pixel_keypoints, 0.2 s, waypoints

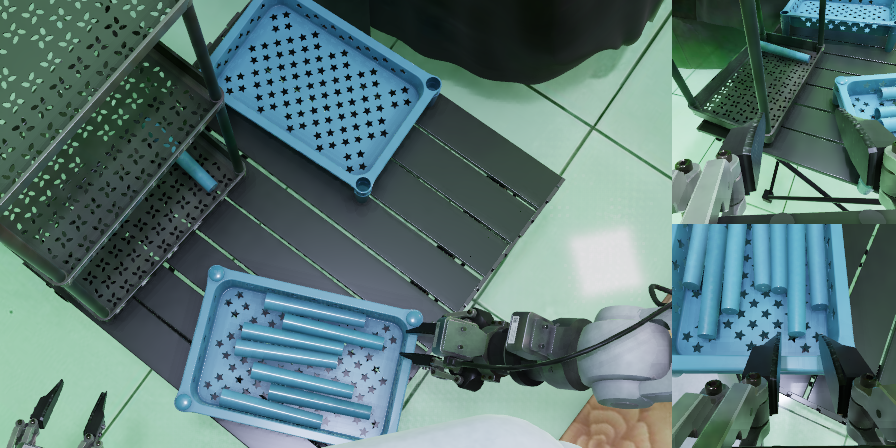R 91 146 1237, -65 3 76, 22 -95 22, 28. L -283 188 1129, 21 -71 68, 97 24 -6, 45. Camera 1334, 0 -23 -97

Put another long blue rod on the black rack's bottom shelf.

R624686530550707528559647529 L203878500273763500221743500
